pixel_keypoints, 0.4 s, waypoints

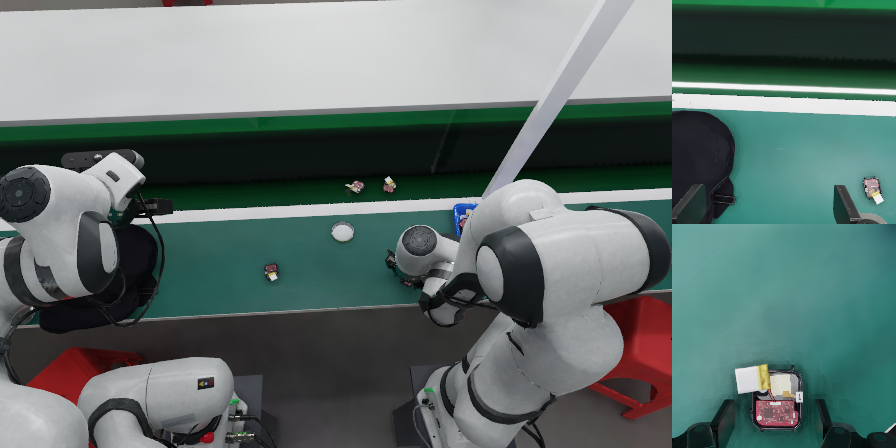R 203 157 1166, 9 35 93, 79 55 -28, 61. L -395 -25 839, -5 2 100, 100 -8 5, 90. Camera 1113, 1 -48 -88

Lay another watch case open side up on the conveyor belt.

R574568500562574498581592502
